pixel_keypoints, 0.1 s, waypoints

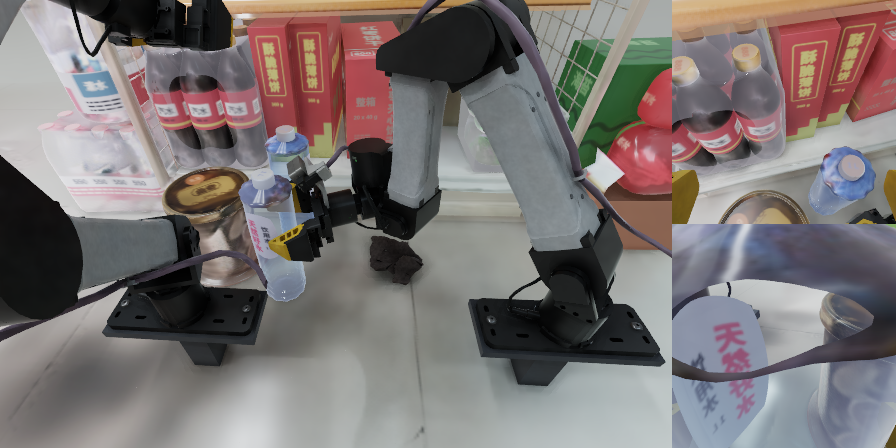R -100 0 562, -97 23 -6, -20 -63 75, 91. L -198 -256 465, 27 -19 94, 96 16 -24, 94. Camera 410, -4 -75 -67

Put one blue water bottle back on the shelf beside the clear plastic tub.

R510477499441523528438483475 L276159499390219502321215498
